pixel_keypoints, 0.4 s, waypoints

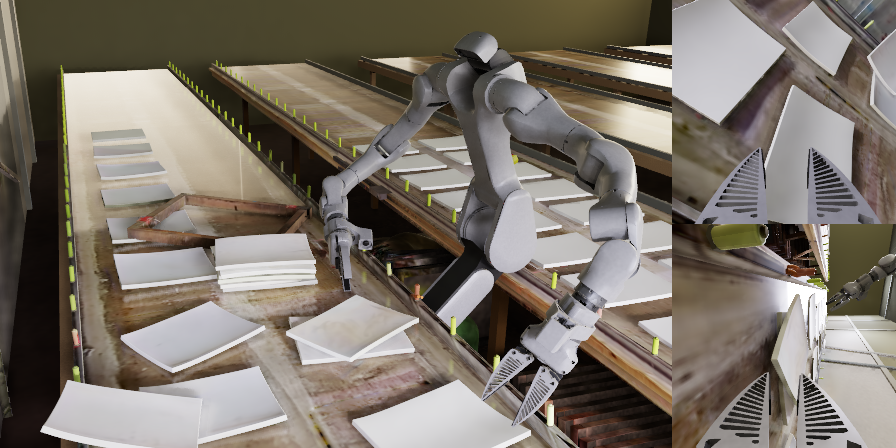R 31 155 1965, 10 62 -78, 3 -78 -62, 37. L 304 333 1318, -56 81 18, -71 -58 41, 60. Camera 875, 0 -94 -34

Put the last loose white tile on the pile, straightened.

R507558493513614493514588491 L705696500647748501684797500
